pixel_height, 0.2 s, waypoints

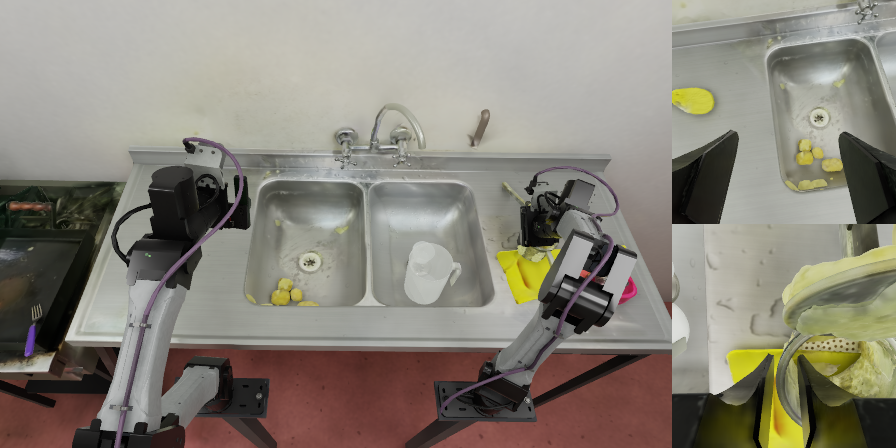R 508 904 573, -4 83 56, 100 0 7, 19. L -205 635 492, 16 39 91, 99 0 -17, 82. Camera 964, 1 83 56, 100 -1 0

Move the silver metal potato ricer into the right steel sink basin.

R523239058500501500481 L226199328499500500501
